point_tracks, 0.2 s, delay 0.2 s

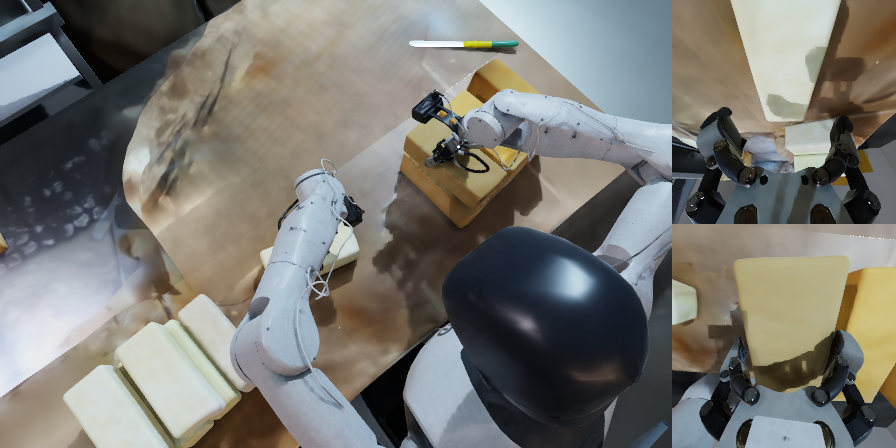R 254 -178 1201, -24 9 97, 71 -66 24, 110. L -72 51 1177, -16 39 91, 40 87 -30, 120. Camera 1257, 0 -33 -94
0: (467.6, 136.2, 1.085)
1: (424.4, 166.6, 1.185)
2: (460.3, 132.3, 1.217)
10: (311.3, 225.7, 1.068)
11: (316.9, 272.4, 1.156)
12: (294.2, 219.8, 1.198)

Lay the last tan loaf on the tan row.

0: (464.8, 142.3, 1.105)
1: (428.2, 166.1, 1.210)
2: (452.8, 143.0, 1.232)
10: (307.8, 233.4, 1.105)
11: (313.8, 278.1, 1.193)
12: (291.9, 226.7, 1.235)
